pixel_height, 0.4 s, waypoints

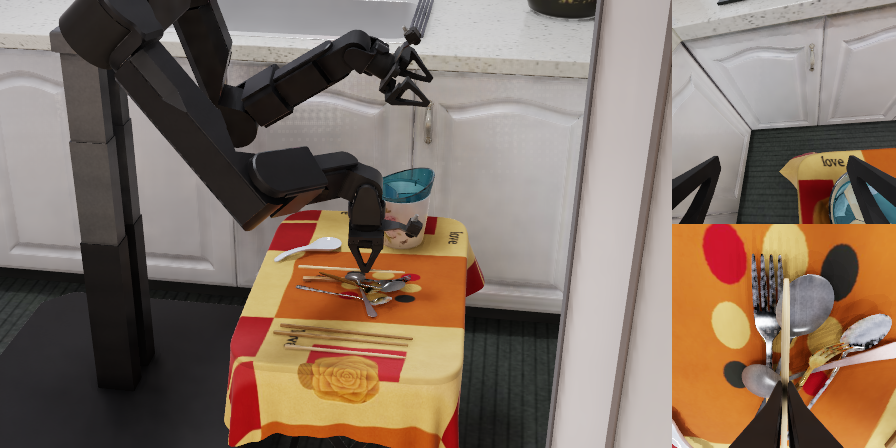R 57 1001 1775, -1 100 -1, -6 -1 -100, 4. L 187 747 2075, 86 51 -3, -14 18 -97, 99. Base. Camera 1052, 0 46 89, 100 0 0

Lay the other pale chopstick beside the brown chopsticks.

R358302064501508499496 L425089305500500500500 B500500500
